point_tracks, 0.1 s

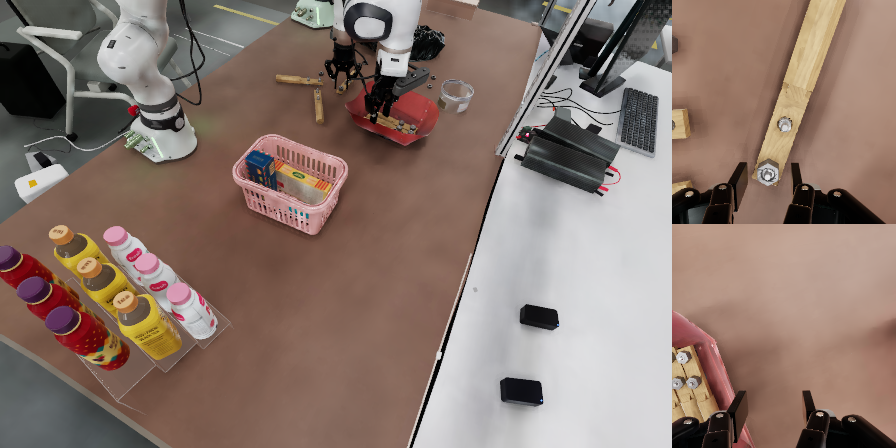R 132 -325 1086, -7 59 80, -74 51 -44, 50. L 22 -545 1416, -5 59 81, 99 12 -3, 41. Camera 852, 6 -59 -80
0: (387.0, 79.7, 0.990)
1: (387.6, 111.7, 1.102)
2: (371.5, 120.5, 1.071)
10: (343.5, 55.4, 1.319)
11: (349.3, 85.8, 1.415)
12: (333.8, 84.1, 1.417)

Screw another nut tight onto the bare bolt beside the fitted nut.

0: (387.0, 79.6, 0.990)
1: (387.7, 111.7, 1.102)
2: (371.5, 120.5, 1.071)
10: (344.1, 51.1, 1.308)
11: (349.8, 82.1, 1.405)
12: (333.5, 80.2, 1.405)
